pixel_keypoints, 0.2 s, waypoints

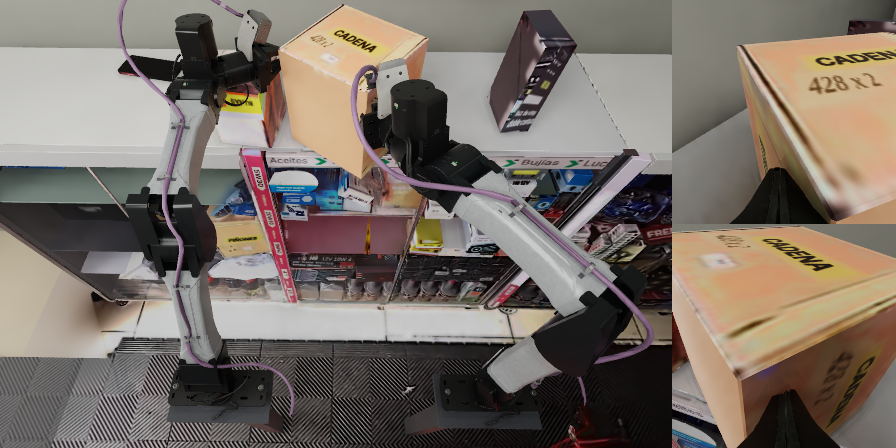R 73 -216 660, -24 -66 71, 96 -28 7, 0. L -98 -342 741, 83 -41 38, 55 71 -43, 0. Camera 643, 0 -54 -84

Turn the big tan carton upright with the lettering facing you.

R576373496550329505564325502 L392274518446255525442248525
